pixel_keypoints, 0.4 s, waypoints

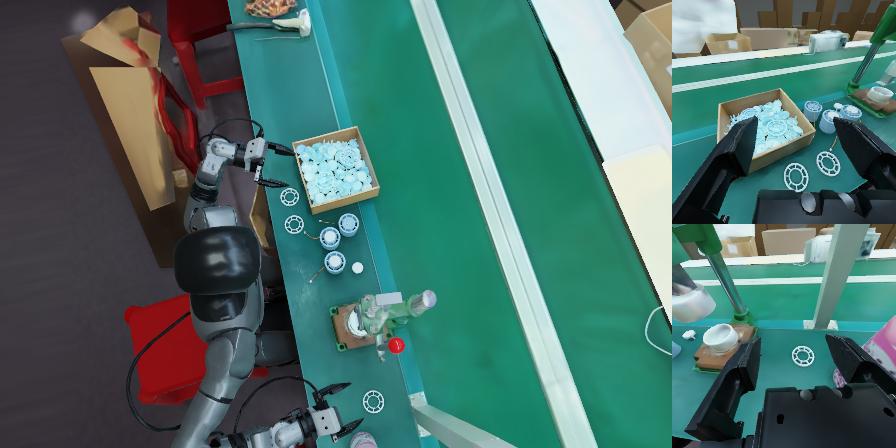R 38 402 990, 87 -25 42, 36 90 -22, 73. L -120 -139 1105, 96 21 20, -15 95 -29, 80. Camera 1196, 0 -28 -96

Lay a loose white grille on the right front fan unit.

R487774555529737564530795562
